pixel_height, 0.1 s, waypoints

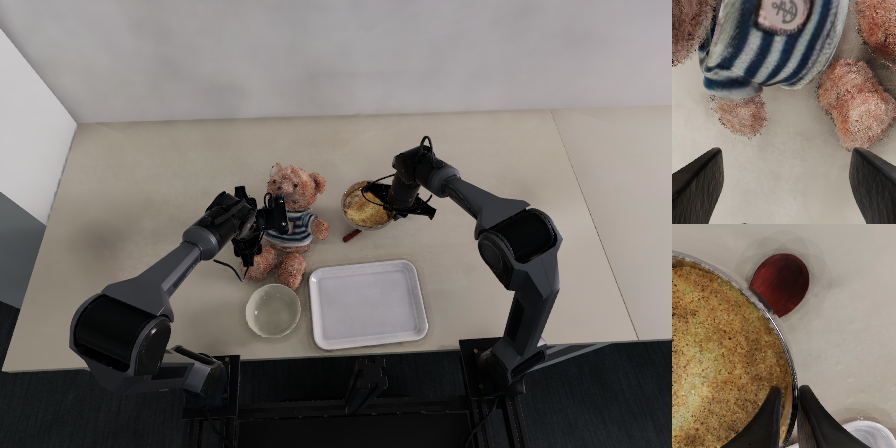R 146 851 474, -5 100 5, 91 6 -41, 8. L -182 803 404, -7 94 34, 14 35 -93, 69. Camera 945, 1 89 46, 100 -1 0

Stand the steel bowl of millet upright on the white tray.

R408222117506501505492 L252219147513512506501
